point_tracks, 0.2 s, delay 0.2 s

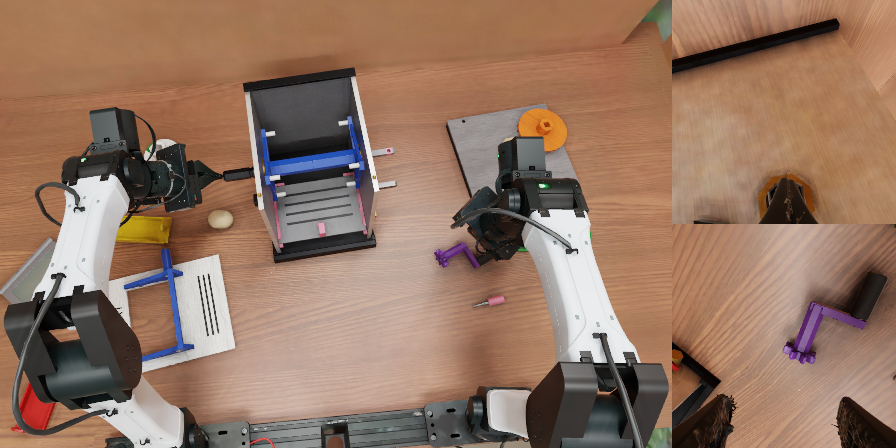R 236 10 837, -11 16 98, 71 70 -3, 46. L -211 -81 862, 60 -10 80, -17 -99 0, 0. Camera 947, -1 -34 -94
0: (506.7, 218.1, 0.720)
1: (460.6, 216.5, 0.838)
2: (488.7, 243.7, 0.836)
10: (154.3, 179.6, 0.767)
11: (214.4, 172.0, 0.862)
12: (216.3, 183.2, 0.862)

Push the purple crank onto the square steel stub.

0: (507.8, 200.8, 0.762)
1: (464.3, 214.3, 0.879)
2: (486.9, 244.9, 0.863)
10: (154.2, 179.7, 0.767)
11: (214.4, 172.0, 0.862)
12: (216.3, 183.3, 0.862)
